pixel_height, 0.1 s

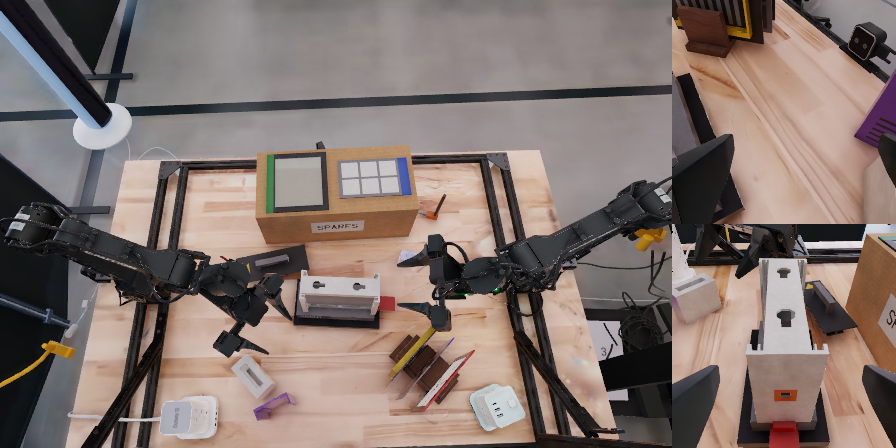R 135 838 243, -90 43 5, 5 -1 100, 79. L -133 896 156, 68 58 -45, -53 -5 -85, 79. Camera 1034, 0 91 41, 100 1 0

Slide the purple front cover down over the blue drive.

R403285196500500500501 L271348143497518495501
